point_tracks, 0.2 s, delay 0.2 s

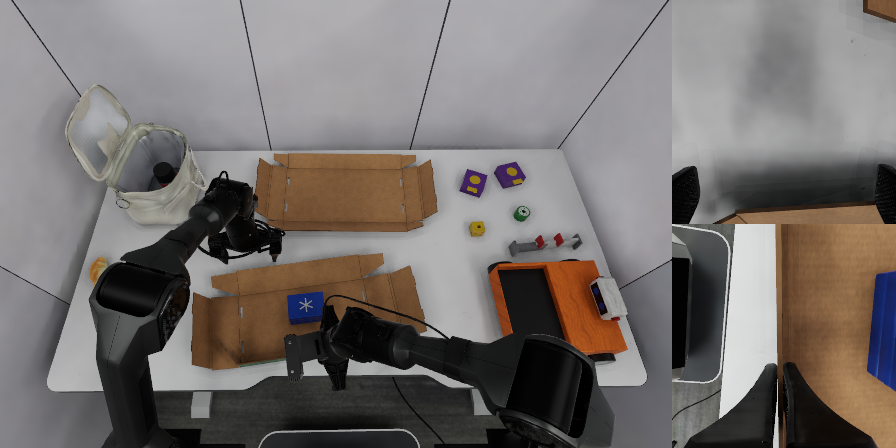R -23 247 785, -23 40 89, -15 -92 37, 3. L -188 71 894, -2 55 83, 100 -4 5, 98. Camera 856, 0 -49 -87
0: (338.9, 343.6, 0.678)
1: (324.6, 358.0, 0.780)
2: (323.1, 345.9, 0.789)
10: (240.7, 226.6, 0.794)
11: (277.3, 255.3, 0.897)
12: (223.2, 257.7, 0.891)

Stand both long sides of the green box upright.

0: (342.4, 352.4, 0.690)
1: (331.7, 368.1, 0.791)
2: (330.1, 357.5, 0.799)
10: (245.0, 234.7, 0.814)
11: (279.4, 267.1, 0.910)
12: (225.8, 267.1, 0.906)
